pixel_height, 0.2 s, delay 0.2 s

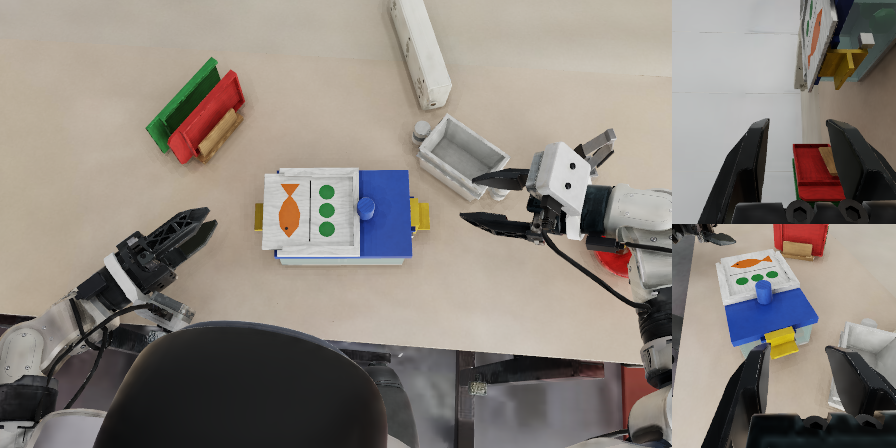R 154 564 207, -84 47 27, 31 0 95, 40. L -149 594 191, 77 1 64, -1 100 -1, 39. Camera 682, 0 95 30, 100 0 0

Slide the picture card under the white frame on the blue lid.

done
